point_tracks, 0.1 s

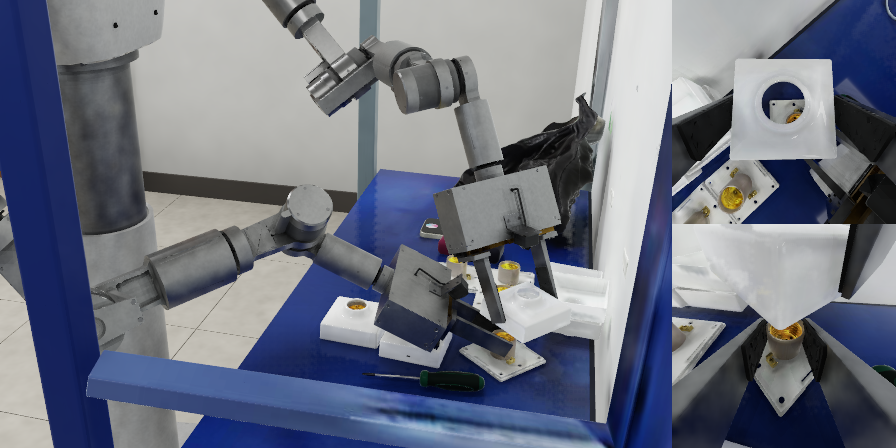R 225 157 1045, 89 45 2, -18 40 -90, 32. L 251 107 1018, 25 97 -2, -86 22 -46, 86. Camera 604, 0 -91 -41
0: (422.4, 299.0, 1.043)
1: (499.8, 328.2, 1.069)
2: (500.4, 348.5, 1.022)
10: (500.6, 217.2, 1.021)
11: (493.4, 314.5, 0.994)
12: (552.4, 293.7, 1.043)

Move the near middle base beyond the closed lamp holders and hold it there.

0: (422.3, 300.9, 1.042)
1: (499.8, 332.3, 1.063)
2: (500.3, 347.9, 1.027)
10: (500.3, 217.8, 1.021)
11: (498.2, 313.5, 0.998)
12: (548.3, 295.7, 1.039)
